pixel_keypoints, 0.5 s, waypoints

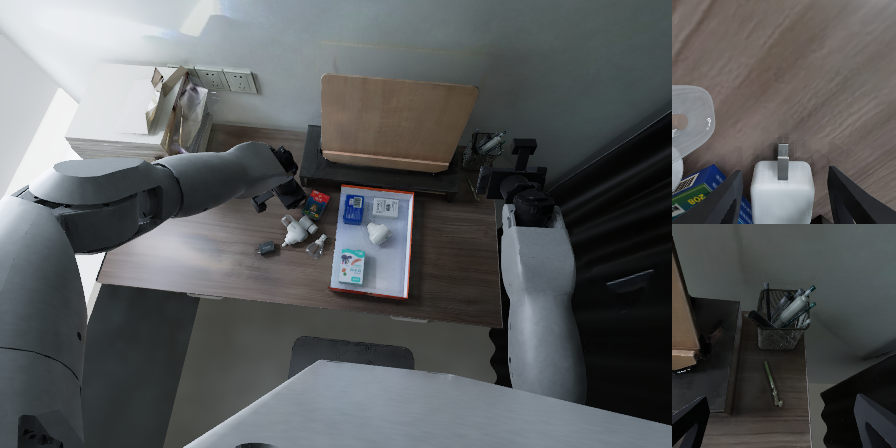R 408 -128 804, 18 -51 84, 98 6 -18, 89. L -139 -73 1005, 0 35 94, -60 -75 28, 51. Base. Head 5 69. Camera 945, -1 -35 -94

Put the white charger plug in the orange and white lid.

R680453500 L449438510449454508460477510 B500500500 E500501
